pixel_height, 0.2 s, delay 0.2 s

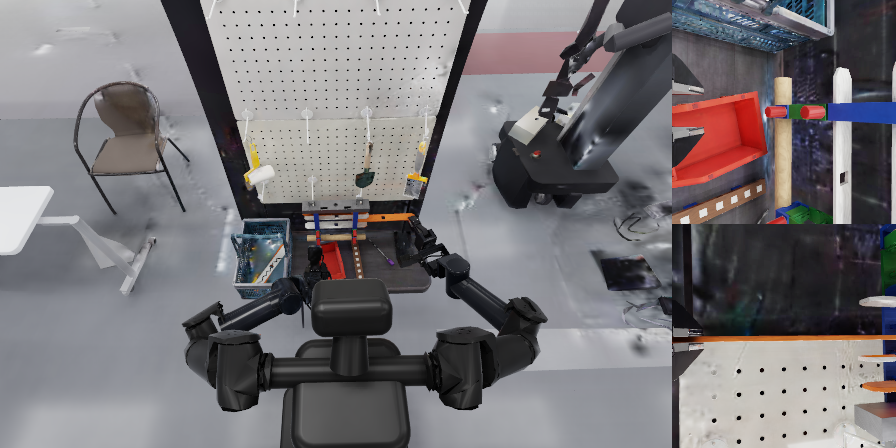R 278 1080 759, -37 0 93, 0 -100 0, 5. L -81 1159 608, -3 64 77, 100 1 3, 25. Camera 1342, -1 82 57, 100 1 0

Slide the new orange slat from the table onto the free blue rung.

R396222260500500501495 L317266183500500500501
